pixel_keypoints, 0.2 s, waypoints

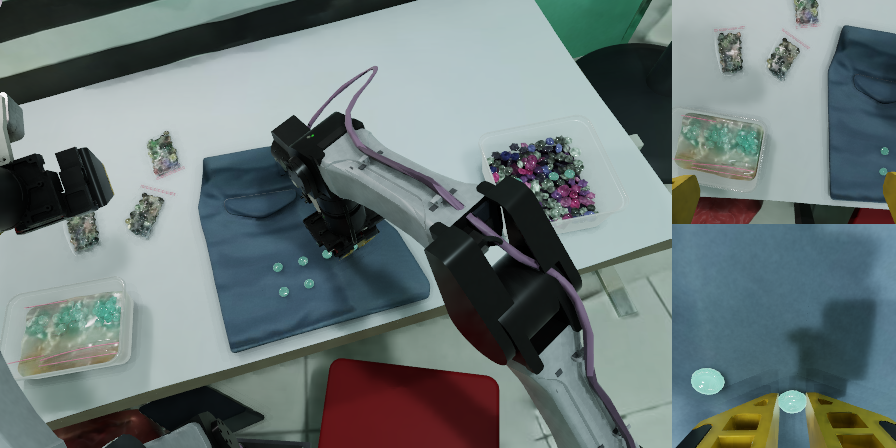R 25 30 762, 15 46 88, 83 -54 14, 13. L -305 -21 529, -5 1 100, 94 -34 5, 94. Camera 725, -12 -45 -88

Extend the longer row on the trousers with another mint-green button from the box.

R506472500503543499529517501 L141459500
